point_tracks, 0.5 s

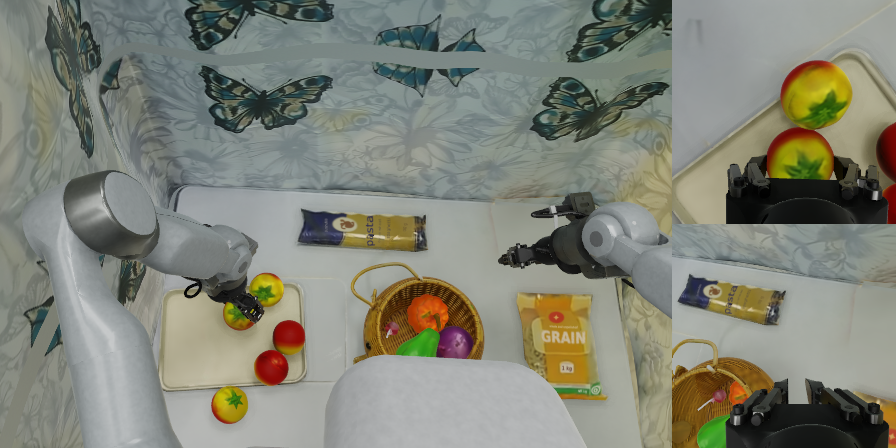R 321 68 1163, -29 17 94, 94 -12 31, 22. L -200 185 1299, -1 44 90, 84 49 -23, 71. Camera 1287, 2 -44 -90
0: (545.2, 251.7, 1.050)
1: (496.9, 261.5, 1.156)
2: (515.8, 258.6, 1.169)
10: (233.2, 292.2, 1.191)
11: (258.7, 323.0, 1.288)
12: (223.9, 300.5, 1.309)

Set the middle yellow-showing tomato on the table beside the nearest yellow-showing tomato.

0: (545.2, 251.8, 1.050)
1: (496.9, 261.6, 1.157)
2: (516.0, 258.6, 1.170)
10: (230.9, 287.5, 1.166)
11: (248.9, 314.0, 1.268)
12: (229.6, 301.6, 1.279)
